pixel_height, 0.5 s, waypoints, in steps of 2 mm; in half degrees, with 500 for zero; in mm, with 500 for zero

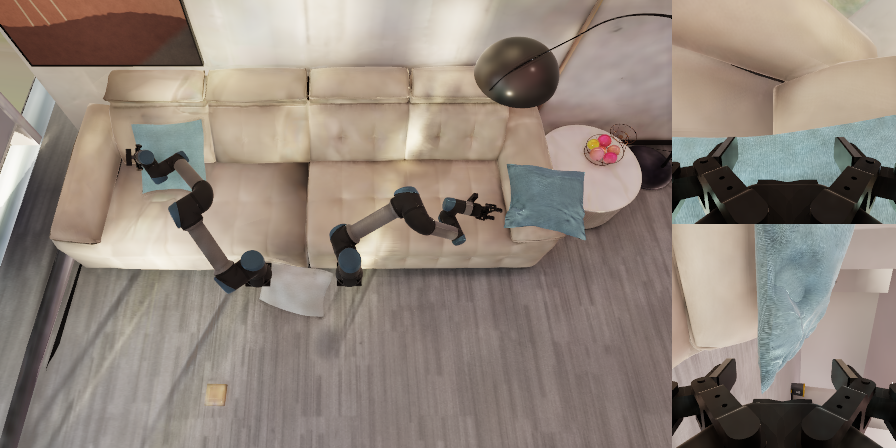R 873 2299 1197, 97 18 -13, 18 -98 -1, 85. L -1147 2249 1542, -53 71 47, 0 -55 83, 85. Camera 2895, 0 90 44, 100 0 0

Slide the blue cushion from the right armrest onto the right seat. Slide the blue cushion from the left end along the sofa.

R500216294498499497500 L135158319502494499500
